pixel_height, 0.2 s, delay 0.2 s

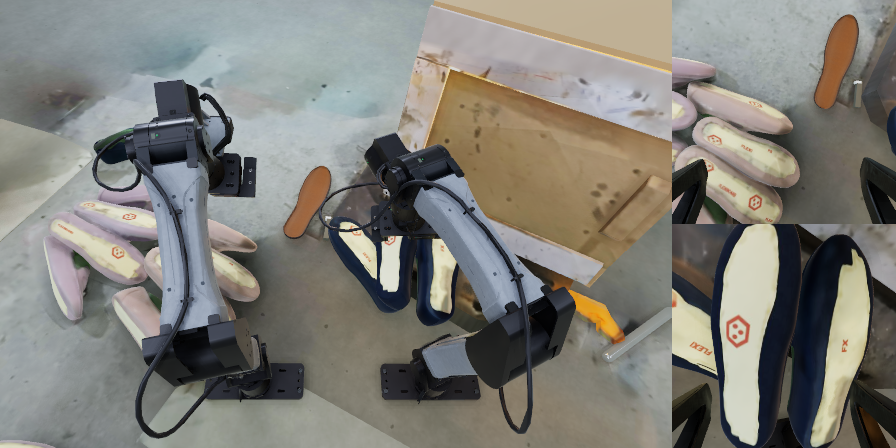R 153 629 410, 19 95 24, 98 -19 -5, 89. L -198 538 455, -1 87 50, 100 1 -1, 98. Camera 849, 1 83 56, 100 -2 0

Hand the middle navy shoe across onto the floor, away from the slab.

R397243197496513491499
